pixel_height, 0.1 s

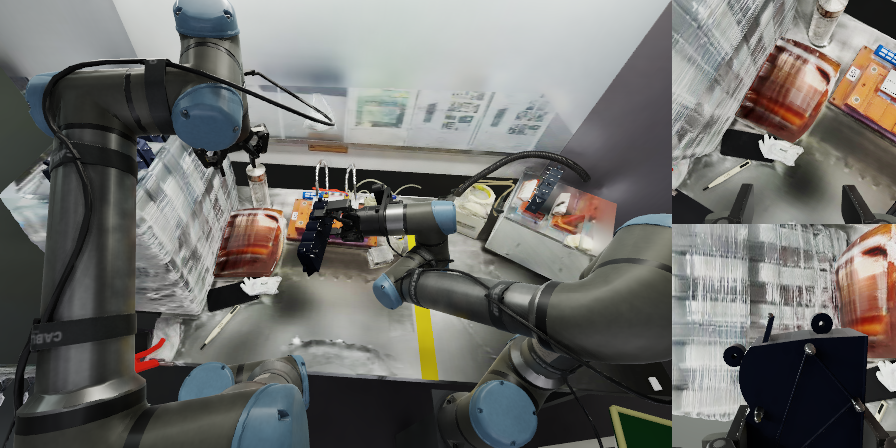R -19 620 510, -91 35 22, 35 94 -3, 68. L -196 441 513, -12 97 23, 89 0 45, 60. Camera 947, 2 77 63, 100 -3 0

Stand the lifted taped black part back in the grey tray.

R322222336504513524459 L262180487500534500501
